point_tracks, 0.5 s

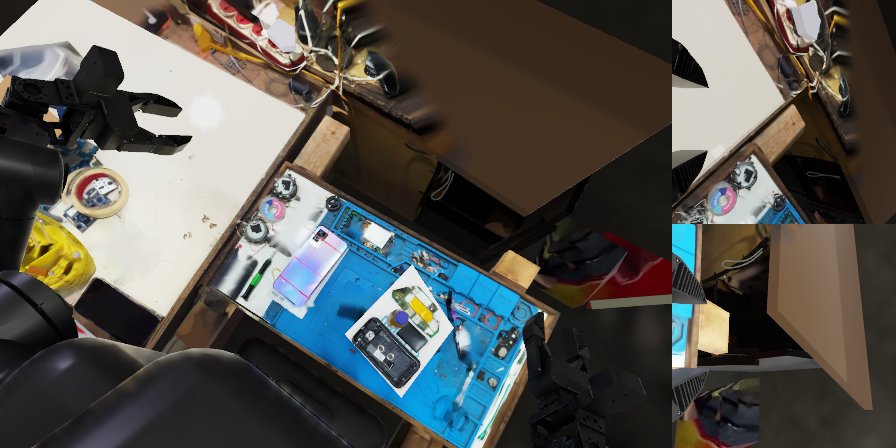R 381 176 742, 26 -63 73, 91 42 3, 53. L -274 -172 744, 60 -9 79, 39 90 -20, 53. Camera 856, 0 -29 -96
0: (561.4, 386.3, 0.654)
1: (534.2, 315.7, 0.741)
2: (571.2, 332.8, 0.743)
10: (110.8, 119.2, 0.649)
11: (187.4, 144.3, 0.737)
12: (174.0, 108.9, 0.752)

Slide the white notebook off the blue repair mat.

0: (539.7, 399.6, 0.647)
1: (517.4, 325.5, 0.730)
2: (549.6, 345.2, 0.740)
10: (140.1, 159.2, 0.656)
11: (216.8, 173.8, 0.734)
12: (200.7, 141.4, 0.754)
